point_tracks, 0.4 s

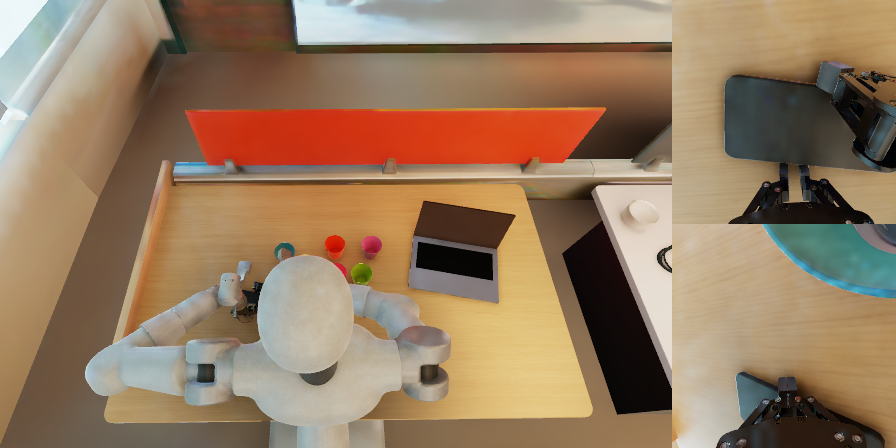R -286 244 1393, -58 22 79, 79 40 47, 0. L -317 322 1350, 0 49 87, 100 0 0, 10. Camera 1341, 0 -50 -87
0: (273.1, 287.0, 1.298)
1: (256.2, 289.1, 1.388)
2: (261.1, 290.8, 1.397)
10: (239.9, 303.6, 1.245)
11: (251.7, 313.9, 1.350)
12: (243.2, 313.9, 1.350)

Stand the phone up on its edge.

0: (271.5, 289.1, 1.294)
1: (254.2, 291.9, 1.382)
2: (259.6, 293.8, 1.392)
10: (240.0, 299.8, 1.246)
11: (251.5, 309.3, 1.353)
12: (243.6, 309.3, 1.353)
